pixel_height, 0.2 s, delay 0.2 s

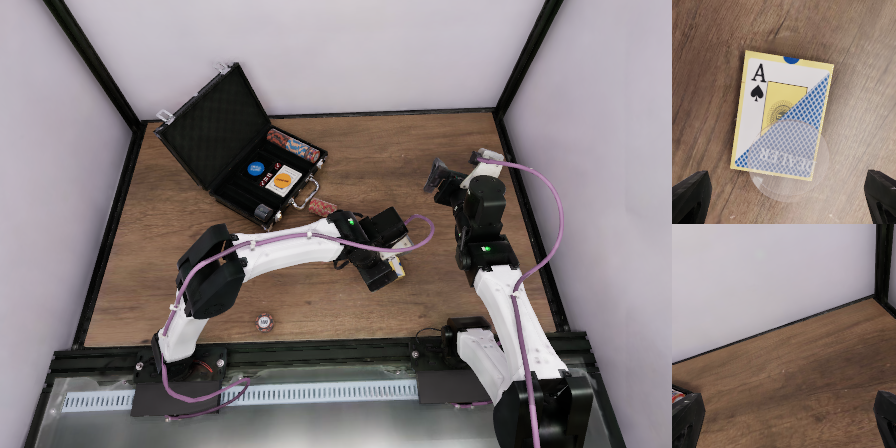R 247 663 502, 3 25 97, 95 29 -10, 89. L 84 846 360, 30 94 15, 44 0 -90, 80. Camera 923, -1 87 49, 100 1 0

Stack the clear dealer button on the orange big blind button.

L374273037498501504499
